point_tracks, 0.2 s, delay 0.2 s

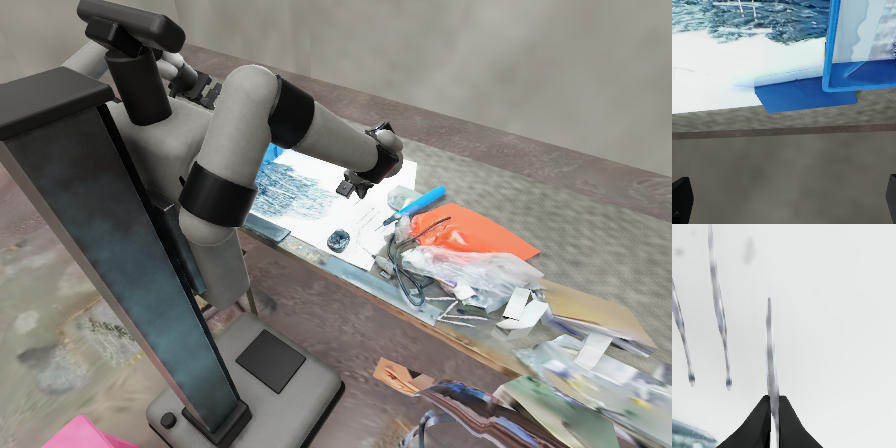R 83 -90 1138, 4 67 74, -79 -43 43, 4. L -318 -310 925, 31 27 91, -82 -41 40, 89. Camera 775, 0 -72 -69
0: (362.9, 165.4, 1.050)
1: (365.3, 197.1, 1.133)
2: (359.1, 194.1, 1.143)
10: (178.8, 73.0, 0.815)
11: (198.1, 97.5, 0.947)
12: (226.8, 109.4, 0.903)

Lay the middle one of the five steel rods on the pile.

0: (358.5, 164.6, 1.051)
1: (361.1, 196.1, 1.135)
2: (356.0, 193.6, 1.144)
10: (178.8, 73.0, 0.815)
11: (198.1, 97.5, 0.947)
12: (226.8, 109.3, 0.903)
